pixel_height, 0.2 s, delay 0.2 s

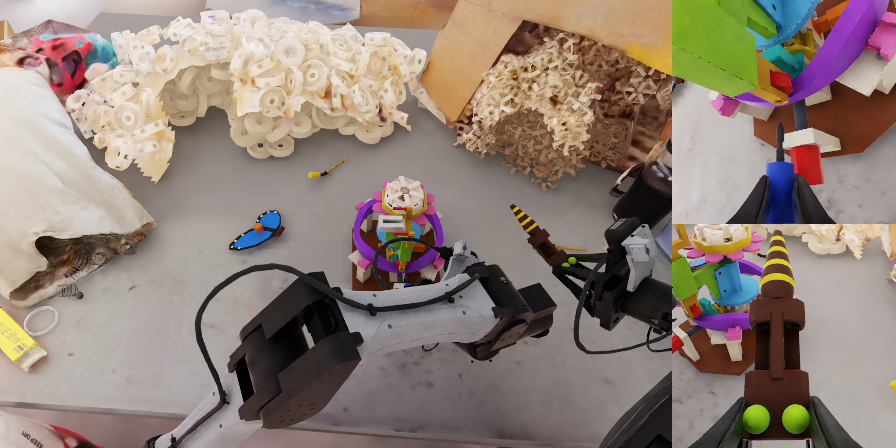R 339 557 364, -58 38 72, 78 0 63, 30. L 123 644 371, -32 64 70, 84 53 -10, 13. Camera 752, 0 78 62, 100 0 0

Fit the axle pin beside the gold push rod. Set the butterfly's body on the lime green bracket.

R568268193500500500470 L409292101502500505487
